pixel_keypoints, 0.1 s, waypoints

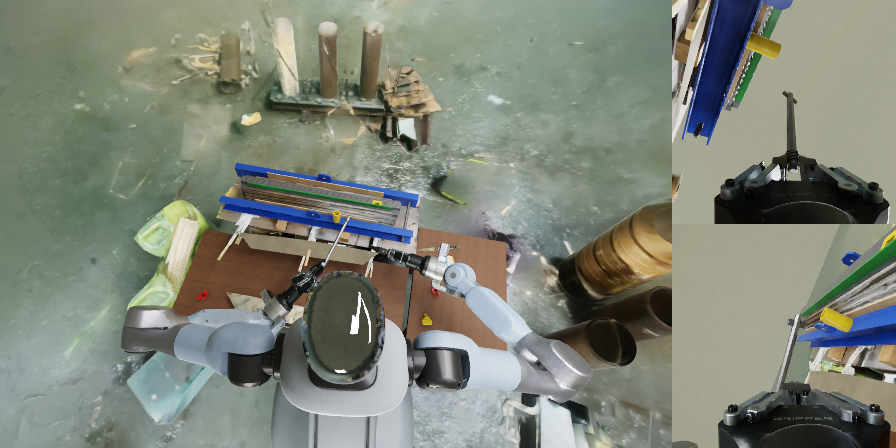R 122 79 1187, -92 -31 24, 22 11 97, 0. L -41 133 1184, 72 -70 3, -42 -46 -78, 14. Camera 1794, -2 -47 -88

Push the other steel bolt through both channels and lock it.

R566537504531526512532525511 L442592506468555520469558512
